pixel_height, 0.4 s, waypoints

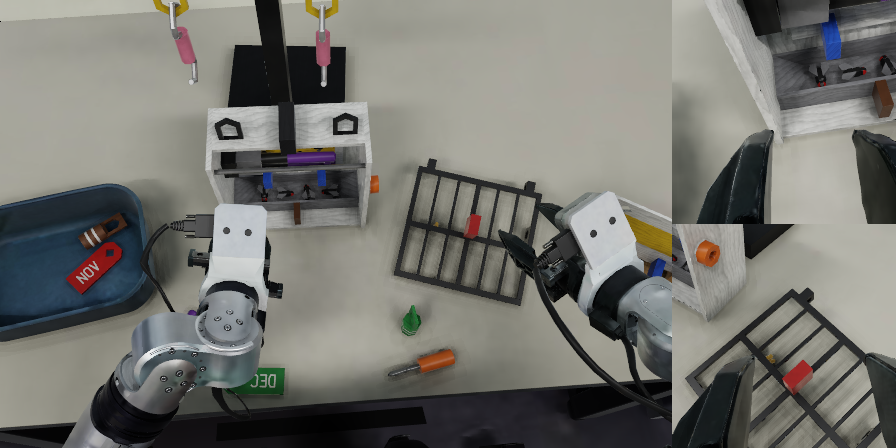R 188 544 245, -46 47 76, 83 -9 55, 43. L -102 602 258, -3 55 84, 99 16 -7, 30. Camera 709, 0 91 41, 100 0 0

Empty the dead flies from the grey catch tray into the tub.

R534221177505515509501 L274231072505491491499
